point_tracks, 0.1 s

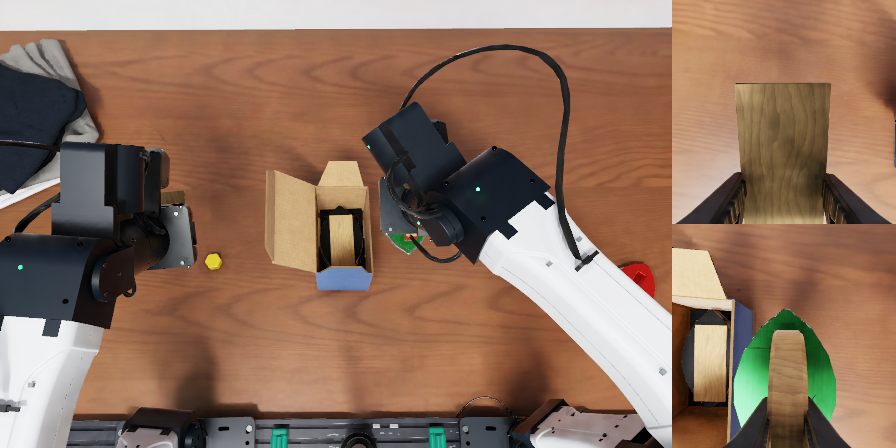R 100 -29 638, -2 -8 100, 100 -5 1, 16. L -207 6 598, -2 -13 99, 100 -8 1, 37. Camera 795, 0 -34 -94
0: (430.9, 205.1, 0.518)
1: (398.1, 202.5, 0.638)
2: (425.1, 201.1, 0.638)
10: (130.5, 245.6, 0.479)
11: (192.2, 226.8, 0.598)
12: (146.2, 230.7, 0.598)

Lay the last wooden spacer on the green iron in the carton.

0: (430.9, 204.9, 0.518)
1: (404.1, 202.2, 0.638)
2: (419.1, 201.4, 0.638)
10: (137.0, 240.2, 0.480)
11: (197.3, 225.3, 0.599)
12: (156.4, 225.2, 0.599)
